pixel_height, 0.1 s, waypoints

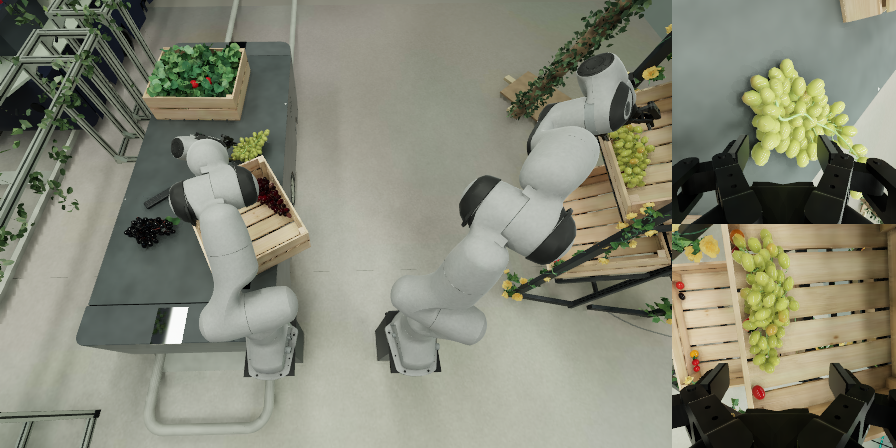R 852 699 664, 76 65 -2, 64 -74 -21, 85. L -460 1101 931, 27 76 59, 36 -65 67, 60. Camera 1204, 0 89 46, 100 0 0

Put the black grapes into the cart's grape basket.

R628132505500500500501 L227144162499500500500
